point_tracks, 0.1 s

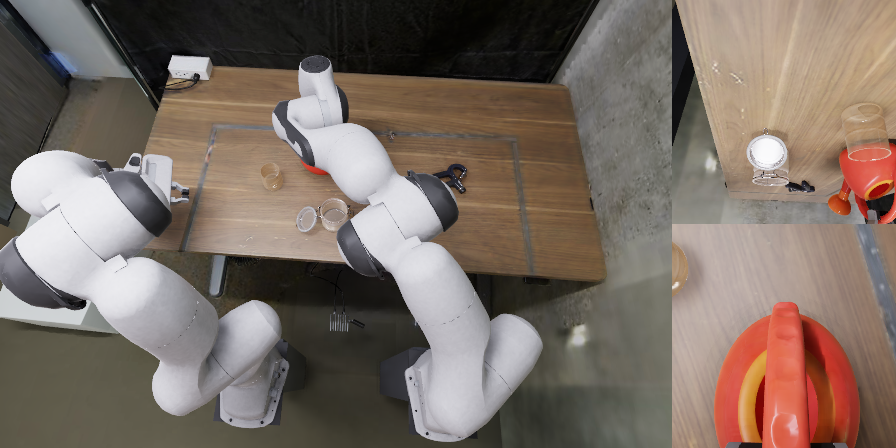R -50 -265 1150, 0 38 92, 35 -86 36, 16. L -406 -78 1022, 86 11 49, -11 -92 39, 9. Camera 1100, 0 -38 -92
0: (318.0, 109.7, 1.039)
1: (317.3, 140.7, 1.143)
2: (321.7, 131.3, 1.156)
10: (134.2, 188.2, 0.963)
11: (184.8, 190.3, 1.028)
12: (184.3, 199.9, 1.016)

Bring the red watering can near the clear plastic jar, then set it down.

0: (317.6, 92.8, 0.969)
1: (317.6, 126.7, 1.074)
2: (321.5, 118.7, 1.085)
